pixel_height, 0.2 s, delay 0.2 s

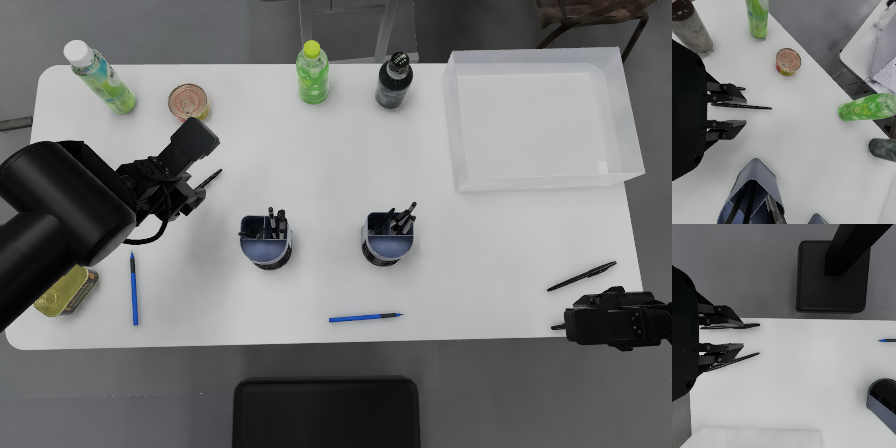R 449 758 12, -6 100 6, -5 -6 100, 28. L -231 741 229, 11 93 35, 71 17 -69, 29. Camera 847, 3 98 22, 100 -3 0

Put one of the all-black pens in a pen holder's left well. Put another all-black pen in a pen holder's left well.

R596322082496496495502 L187185092495503503502
